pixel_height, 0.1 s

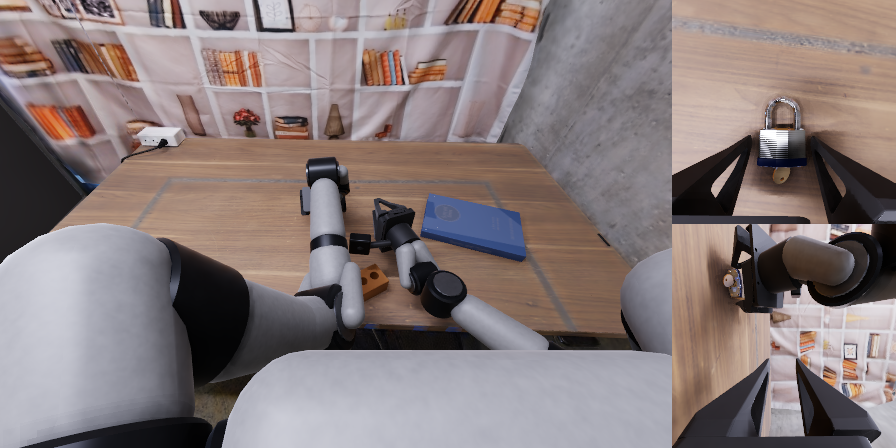R 97 426 461, -35 5 93, 0 -100 5, 31. L -37 524 567, -4 86 52, 100 -1 10, 72. Base. Camera 541, 0 72 69, 100 0 0

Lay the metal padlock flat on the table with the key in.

R378208115500500500502 L324203037501501500501 B500500500
